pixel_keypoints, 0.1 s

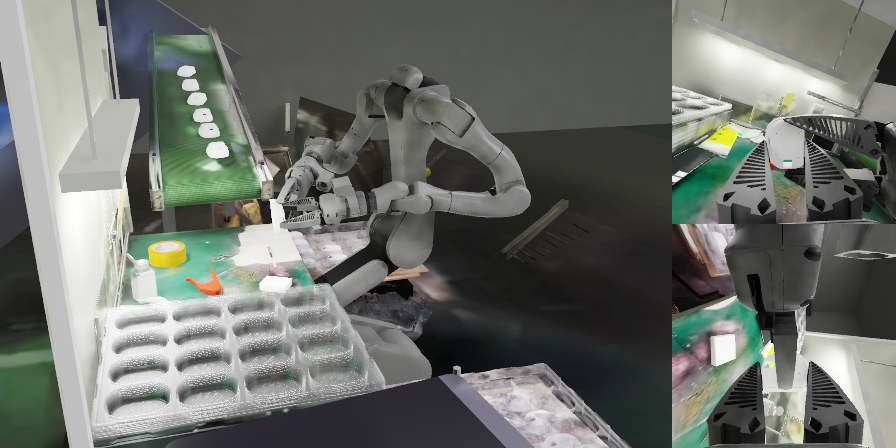R -153 -31 1776, -30 64 -71, -2 -74 -67, 85. L -151 -23 1767, -98 16 -15, -22 -66 72, 64. Camera 1064, 0 -94 -34

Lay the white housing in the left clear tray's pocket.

R461446500448503498445465502 L488478500445475498450502502
